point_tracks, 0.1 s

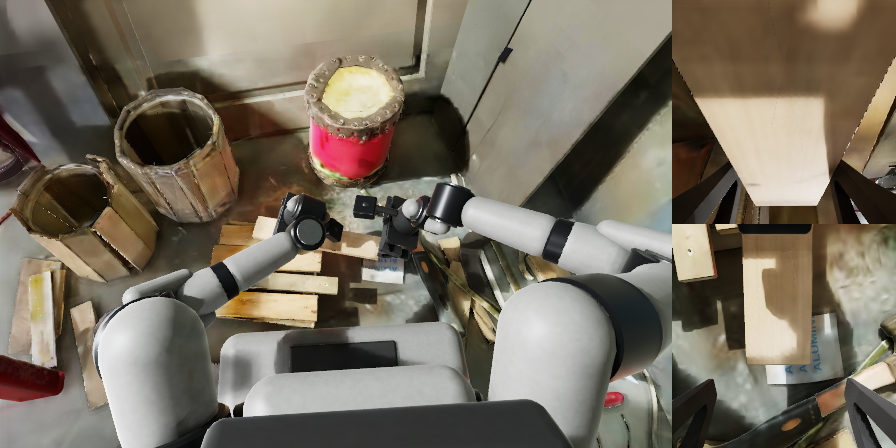R 106 29 873, -34 37 86, 19 -87 45, 81. L -120 16 938, -39 35 85, -19 87 -45, 55. Camera 990, 0 -45 -89
0: (412.7, 215.7, 0.770)
1: (381.7, 258.5, 0.851)
2: (388.1, 217.3, 0.896)
10: (301.0, 211.5, 0.836)
11: (280.5, 245.3, 0.921)
12: (288.4, 217.1, 0.955)

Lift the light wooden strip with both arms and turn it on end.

0: (405.6, 221.9, 0.796)
1: (376.4, 263.0, 0.876)
2: (382.4, 222.8, 0.922)
10: (300.8, 211.2, 0.836)
11: (282.7, 237.4, 0.931)
12: (286.2, 224.4, 0.946)
